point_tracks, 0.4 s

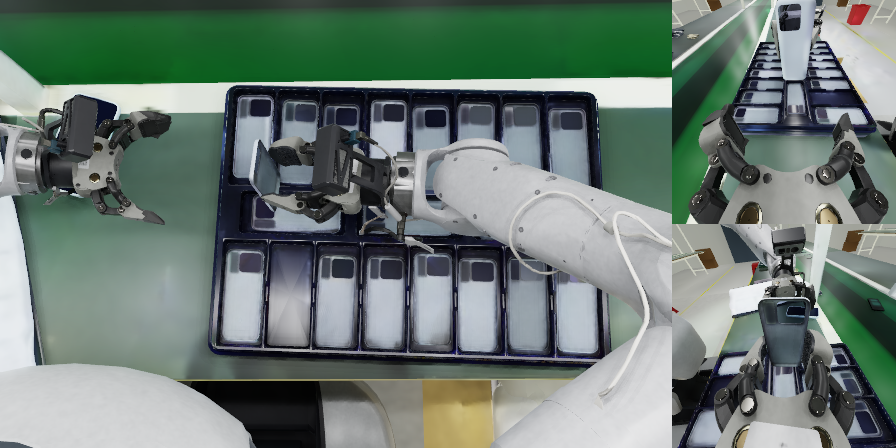R -79 -59 737, -99 -7 14, 10 -96 25, 52. L -212 -67 775, 99 4 16, -1 98 -20, 119. Camera 900, -3 -19 -98
0: (369.3, 181.5, 0.720)
1: (267.6, 204.2, 0.728)
2: (275.0, 148.4, 0.746)
10: (72.4, 166.7, 0.756)
11: (167.8, 225.1, 0.761)
12: (174.5, 120.6, 0.789)

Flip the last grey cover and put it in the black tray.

0: (369.2, 203.8, 0.713)
1: (268.3, 214.9, 0.733)
2: (280.1, 169.9, 0.753)
10: (27.0, 160.6, 0.738)
11: (126.6, 223.6, 0.763)
12: (134.2, 118.4, 0.791)
